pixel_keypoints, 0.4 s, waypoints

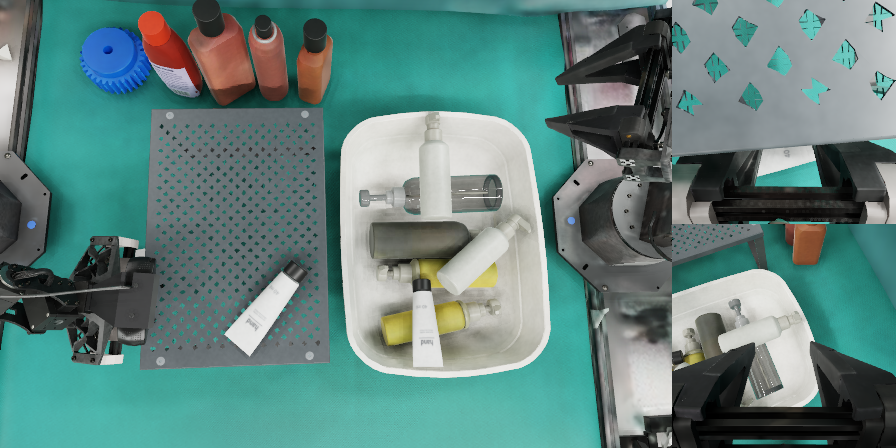R 232 -124 458, -72 -14 68, 35 -92 18, 45. L -254 106 633, 35 20 92, -5 98 -19, 33. Camera 691, 5 -18 -98

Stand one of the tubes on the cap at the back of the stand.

R872305498721360499739270500 L262607548329639541333589539
